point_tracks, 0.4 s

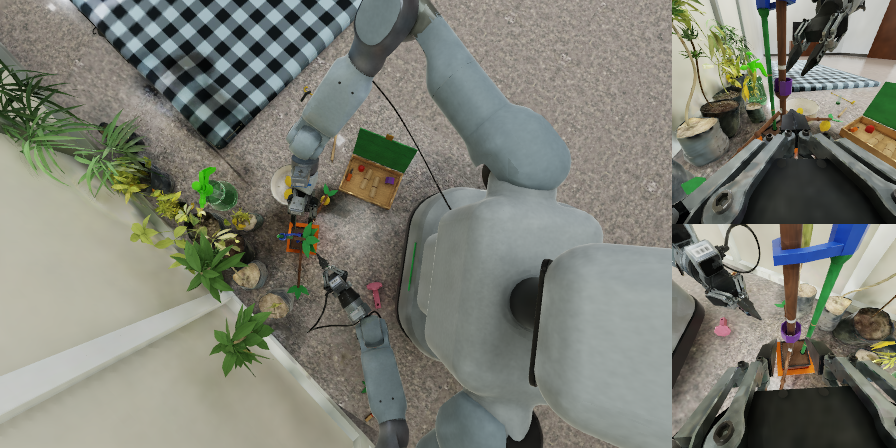R -110 11 997, -11 78 62, -99 -16 2, 42. L -60 102 1029, -59 -78 22, 80 -60 2, 0. Camera 1251, -1 -6 -100
0: (303.4, 196.4, 0.922)
1: (311.1, 229.1, 0.996)
2: (292.1, 226.0, 0.998)
10: (339.2, 284.9, 1.003)
11: (320.2, 253.2, 1.030)
12: (315.3, 256.8, 1.029)

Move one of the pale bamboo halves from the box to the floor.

0: (308.2, 191.8, 0.919)
1: (314.6, 223.8, 0.997)
2: (297.6, 220.9, 0.998)
10: (339.3, 284.9, 1.003)
11: (320.3, 253.1, 1.030)
12: (315.4, 256.8, 1.029)
